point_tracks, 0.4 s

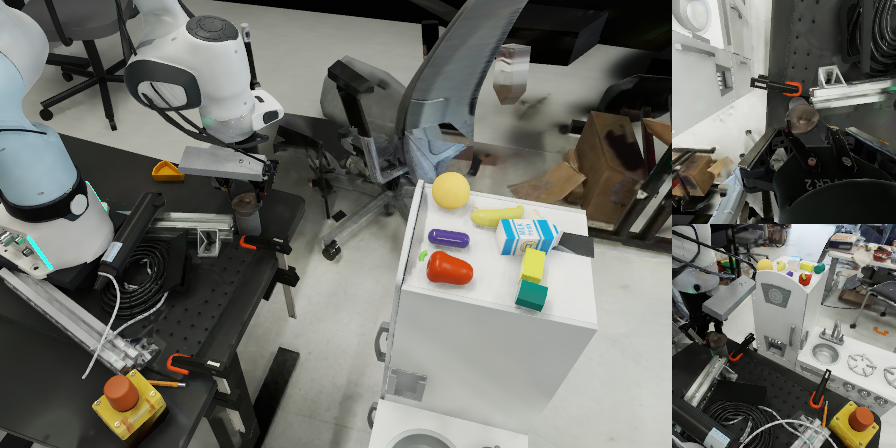R -171 -51 979, 0 66 76, -99 -12 11, 51. Camera 744, 0 -70 -72
0: (236.8, 149.0, 0.888)
1: (264.3, 199.5, 0.975)
2: (228.3, 195.1, 0.983)

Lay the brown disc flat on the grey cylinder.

0: (236.4, 153.3, 0.896)
1: (253.4, 201.7, 0.985)
2: (237.8, 199.8, 0.989)
